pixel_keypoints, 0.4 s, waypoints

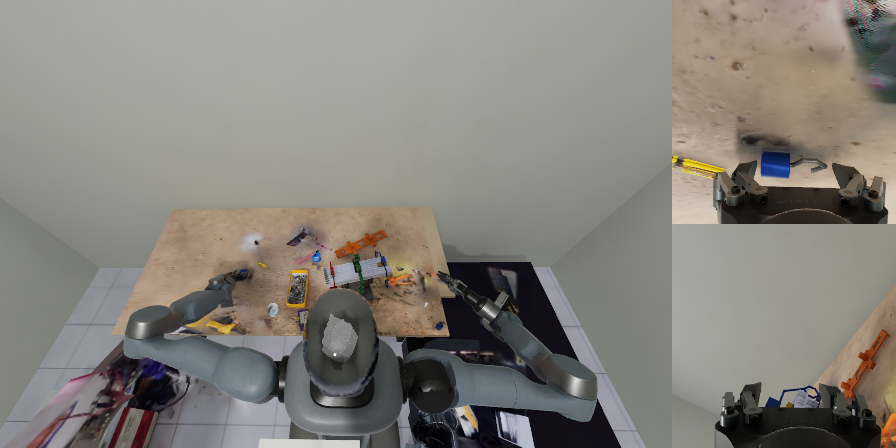R 428 206 1137, -72 -58 39, 23 32 92, 63. L -490 245 1406, -4 -11 99, -100 9 -3, 83. Camera 1254, -3 -62 -78

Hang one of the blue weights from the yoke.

R629603500604572495602576505 L397582500400572501410571500
